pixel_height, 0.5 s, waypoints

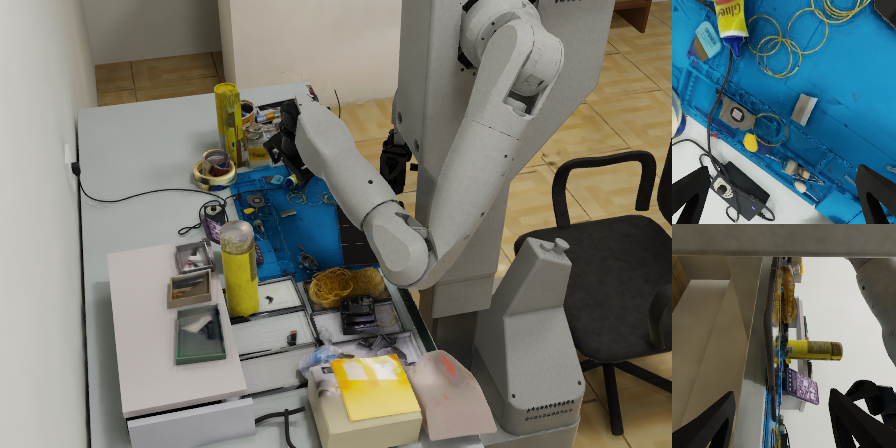R 132 1285 1825, -20 2 -98, 0 -100 -2, 59. L -107 1164 1713, -14 95 29, 66 31 -68, 89. Camera 1299, 0 61 79, 100 0 0

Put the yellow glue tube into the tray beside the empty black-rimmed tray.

R387194000498500501500 L278158133464534488500
